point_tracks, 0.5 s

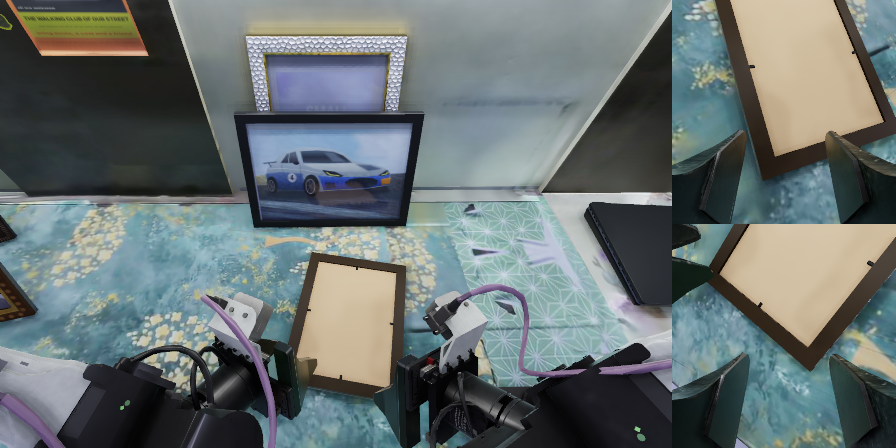R 86 216 436, -57 -9 82, 82 -14 55, 66. L -65 187 471, 51 -35 78, 86 18 -48, 66. Camera 548, 1 -63 -78
0: (484.7, 443.8, 0.338)
1: (376.0, 400.1, 0.413)
2: (421.9, 373.3, 0.460)
10: (225.6, 422.3, 0.377)
11: (315.2, 365.4, 0.450)
12: (268.0, 343.3, 0.492)

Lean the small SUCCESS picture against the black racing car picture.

0: (494.4, 450.7, 0.349)
1: (386.1, 400.0, 0.420)
2: (429.9, 370.8, 0.467)
10: (216.4, 435.9, 0.385)
11: (303.7, 369.9, 0.455)
12: (256.8, 347.3, 0.494)
